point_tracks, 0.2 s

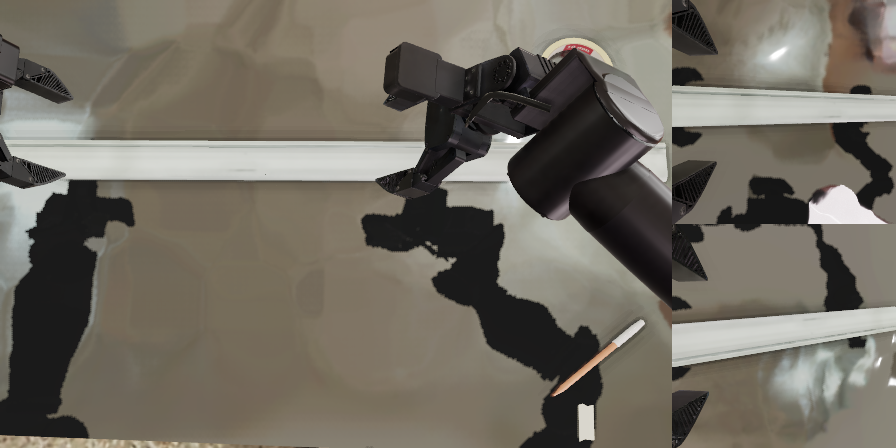R 59 -94 1007, -54 15 83, 12 -96 25, 92. L -324 -101 1006, 52 22 82, -2 97 -25, 92. Camera 1039, 0 -24 -97
0: (449.7, 121.5, 0.907)
1: (379.6, 190.6, 0.993)
2: (389.7, 103.1, 1.021)
10: (-20.8, 106.3, 0.907)
11: (61.9, 184.4, 0.992)
12: (70.8, 96.4, 1.019)

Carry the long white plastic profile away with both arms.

0: (453.3, 118.3, 0.902)
1: (381.9, 188.4, 0.987)
2: (392.7, 98.3, 1.015)
10: (-25.2, 103.3, 0.902)
11: (58.3, 182.6, 0.987)
12: (67.1, 92.2, 1.015)
